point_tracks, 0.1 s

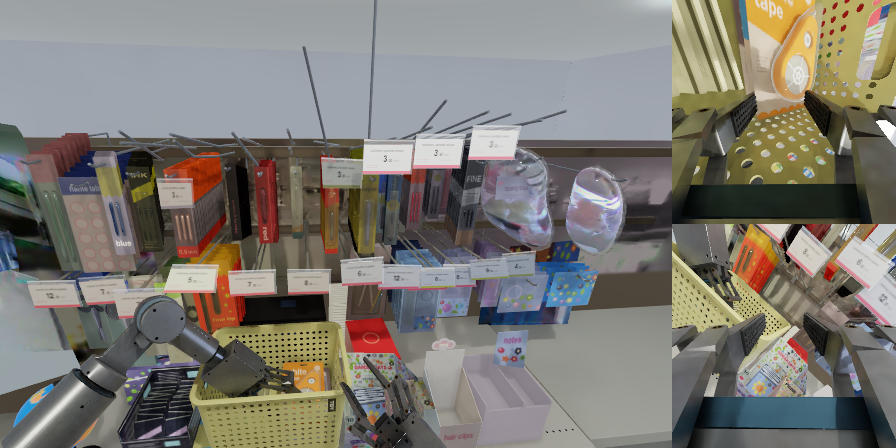R 40 277 582, -41 -25 88, 70 -70 12, 51. L -87 395 675, 61 69 39, 78 -61 -14, 59. Base. Camera 745, 2 -94 -34
0: (395.6, 430.4, 0.477)
1: (344.4, 391.3, 0.578)
2: (371.6, 361.5, 0.587)
10: (254.3, 383.1, 0.628)
11: (309.1, 401.3, 0.669)
12: (280.6, 421.0, 0.680)
base: (0.000, 0.000, 0.000)

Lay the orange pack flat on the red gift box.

0: (395.6, 430.5, 0.477)
1: (344.5, 391.1, 0.578)
2: (371.5, 361.7, 0.587)
10: (251.3, 380.2, 0.624)
11: (304.1, 400.4, 0.666)
12: (280.9, 416.6, 0.675)
